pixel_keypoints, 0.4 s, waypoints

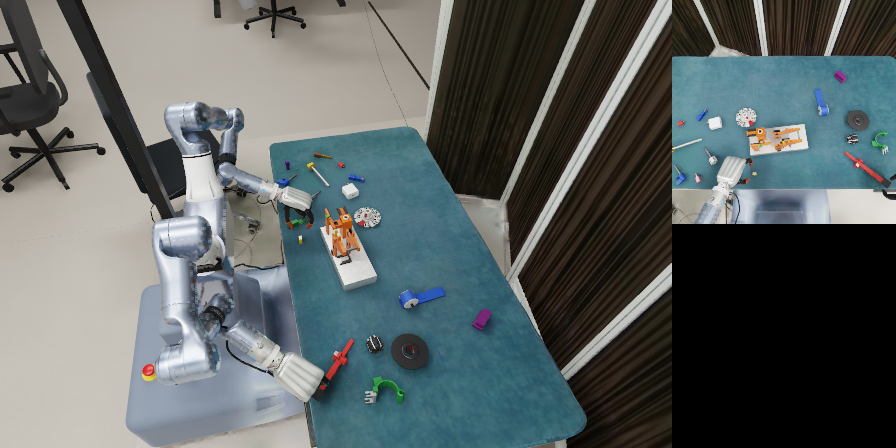R -64 395 1047, 29 17 94, 87 37 -34, 48, tips -24 92 115, -39 131 134, -34 78 77, -48 82 64, -65 80 58. L -127 9 1431, 4 94 35, 100 -4 0, 46, tips -4 94 122, 12 129 148, 13 82 71, 32 78 72, 49 80 66. Camera 1142, -1 -67 -75

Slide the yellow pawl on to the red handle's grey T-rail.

R457742500465719499486737501t500499501 L463460498471508498456509497
